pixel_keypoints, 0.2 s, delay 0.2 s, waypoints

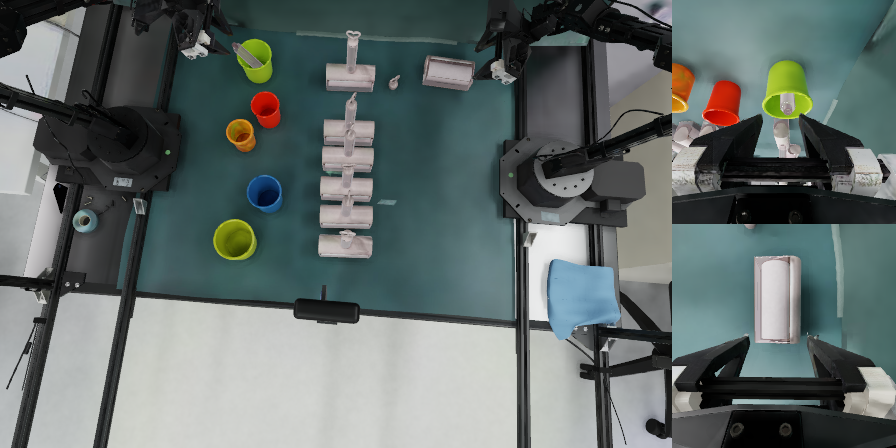R 322 -365 923, -50 10 86, 15 -97 19, 65. L -235 -388 869, 44 20 88, 9 -98 17, 40. Camera 901, 1 -20 -98

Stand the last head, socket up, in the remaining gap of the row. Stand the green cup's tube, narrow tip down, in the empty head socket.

R676234526630299523633246524 L360186538401217533398259533
